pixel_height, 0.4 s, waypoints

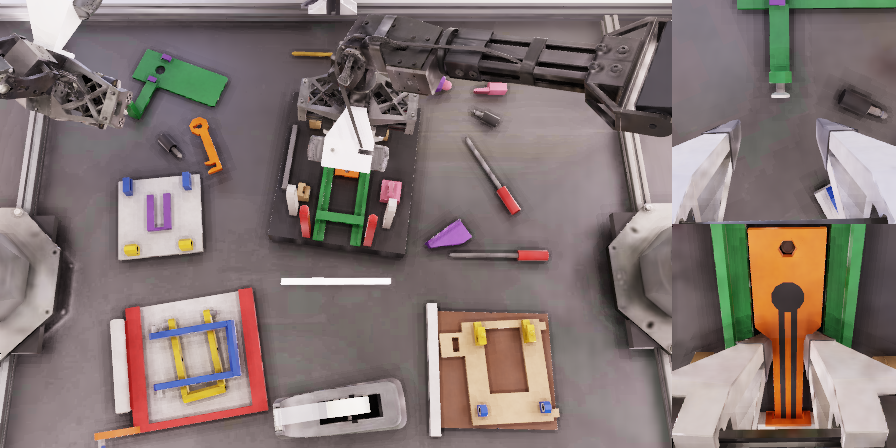R 33 759 369, -1 100 -7, -99 0 13, 16. L -295 691 383, 14 92 36, 93 0 -36, 41. Camera 798, 1 96 30, 100 -1 0

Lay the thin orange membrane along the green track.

R353130039500500500484 L099097107500500500499
